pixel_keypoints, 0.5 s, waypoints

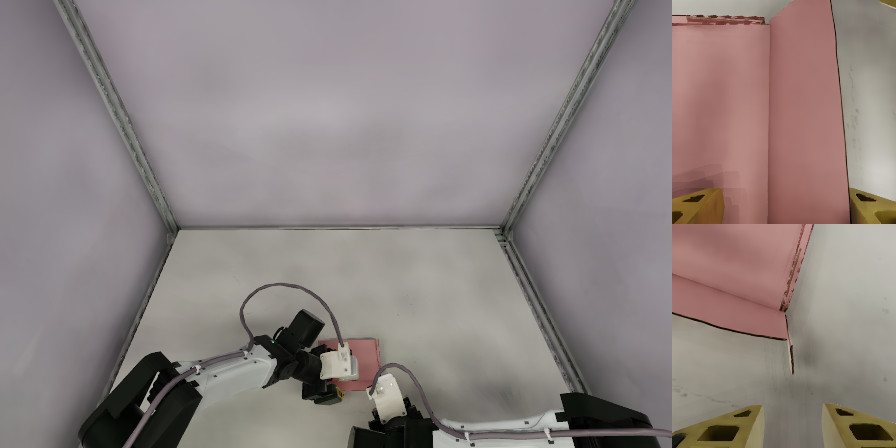R 122 393 732, 1 0 100, 93 -38 -1, 23. L 7 363 776, 64 54 55, 2 71 -71, 47. Camera 861, 1 -70 -71

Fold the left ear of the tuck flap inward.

R561822505540771504562764505 L467713500503762497502712504
